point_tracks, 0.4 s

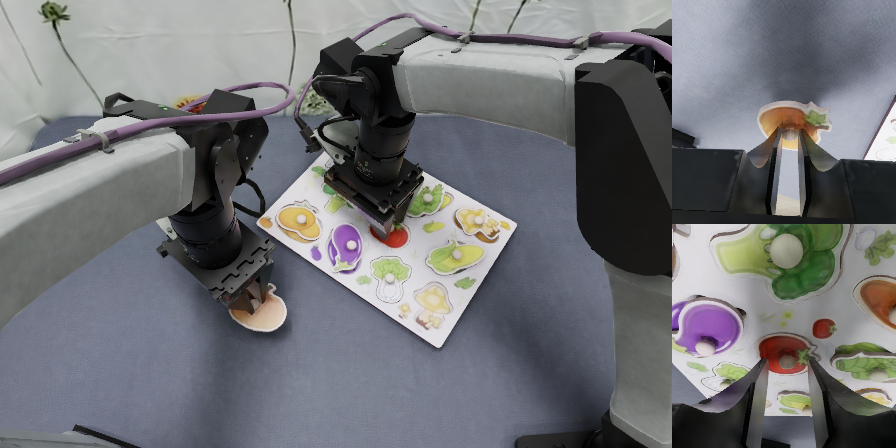R 71 -3 652, -6 51 86, 65 -63 42, 32. L -101 87 552, -4 50 86, 66 -64 40, 13. Camera 584, 4 -50 -86
0: (403.8, 168.8, 0.549)
1: (376.1, 234.0, 0.641)
2: (399.0, 210.3, 0.663)
10: (233.9, 252.2, 0.448)
11: (259.4, 288.6, 0.559)
12: (238.7, 308.4, 0.545)

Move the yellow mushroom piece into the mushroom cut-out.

0: (409.9, 156.2, 0.530)
1: (380.1, 225.6, 0.622)
2: (404.1, 200.8, 0.644)
10: (234.1, 252.4, 0.448)
11: (255.5, 292.5, 0.556)
12: (243.0, 304.5, 0.548)
